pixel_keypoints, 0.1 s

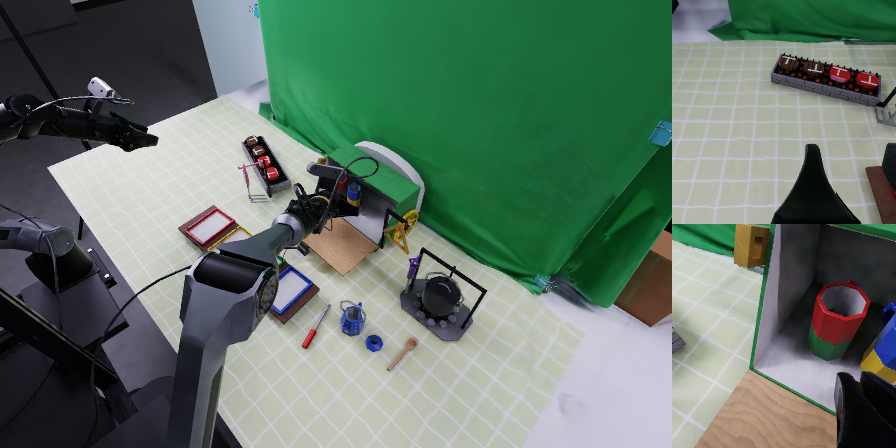R 1 -58 876, 25 -19 95, 95 23 -21, 8. L -432 -203 811, 58 -5 82, 70 54 -47, 45. Camera 698, 0 -66 -75

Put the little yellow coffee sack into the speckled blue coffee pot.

R482477437493463444502466445 L252354500318376502307360498
